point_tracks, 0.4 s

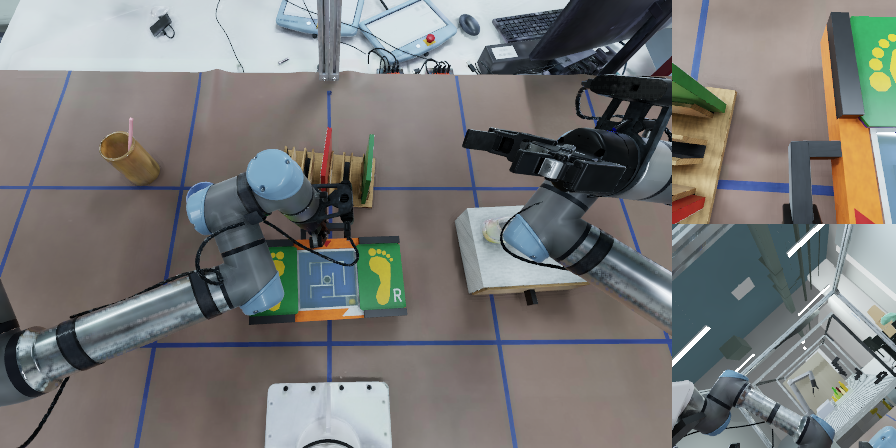R 163 -81 360, -97 -6 -25, -19 -47 86, 87. L -27 9 796, 22 28 94, 5 95 -29, 15. Camera 820, 2 -35 -94
0: (576.0, 160.5, 0.390)
1: (520.8, 163.7, 0.314)
2: (462.1, 136.5, 0.406)
10: (309.6, 212.1, 0.684)
11: (324.8, 234.9, 0.791)
12: (324.2, 220.7, 0.802)

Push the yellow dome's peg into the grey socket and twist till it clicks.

0: (575.9, 160.6, 0.390)
1: (520.7, 163.7, 0.314)
2: (462.0, 136.4, 0.407)
10: (309.2, 213.0, 0.690)
11: (324.7, 232.4, 0.799)
12: (324.3, 224.4, 0.805)
